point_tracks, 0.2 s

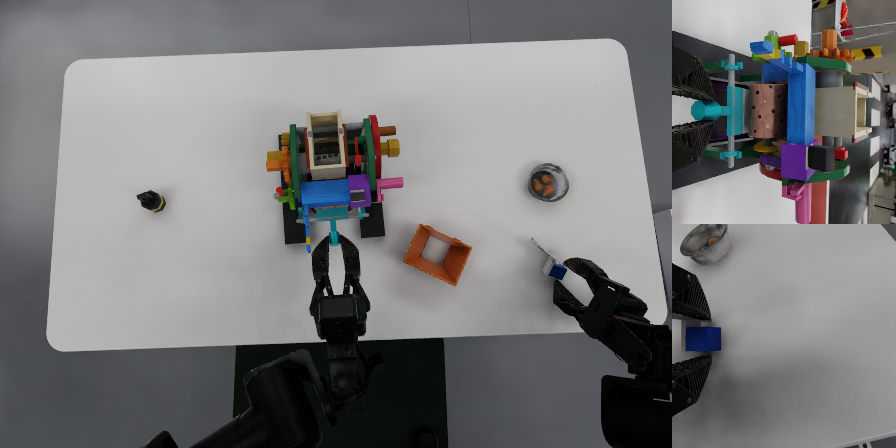R 422 93 834, -10 -37 92, -29 90 33, 35. L -2 31 771, -6 -80 60, 100 -8 -1, 18. Camera 867, -1 -17 -99
0: (603.9, 309.1, 0.723)
1: (568.8, 261.0, 0.824)
2: (555.4, 286.2, 0.843)
10: (339.4, 305.1, 0.699)
11: (345.6, 241.1, 0.771)
12: (323.7, 242.9, 0.771)

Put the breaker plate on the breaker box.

0: (601.8, 307.7, 0.727)
1: (567.1, 259.9, 0.828)
2: (553.6, 285.5, 0.847)
10: (339.1, 300.0, 0.701)
11: (340.8, 237.0, 0.773)
12: (327.6, 238.2, 0.773)
